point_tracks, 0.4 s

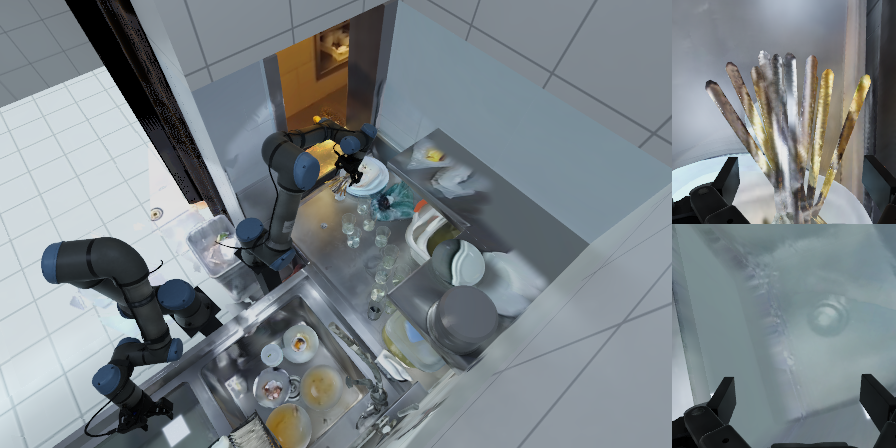R -623 704 1288, 27 77 57, -92 39 -10, 88. L 34 -214 1805, -37 65 67, -73 -65 23, 87. Camera 1900, 1 -51 -86
0: (140.6, 406.5, 1.219)
1: (174.7, 416.3, 1.293)
2: (145.4, 429.7, 1.283)
10: (352.6, 162.4, 1.725)
11: (335.1, 174.1, 1.817)
12: (350.9, 187.6, 1.793)

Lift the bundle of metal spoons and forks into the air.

0: (140.6, 406.4, 1.219)
1: (174.7, 416.2, 1.293)
2: (145.4, 429.7, 1.283)
10: (352.0, 163.3, 1.728)
11: (335.4, 175.7, 1.819)
12: (349.4, 187.7, 1.797)
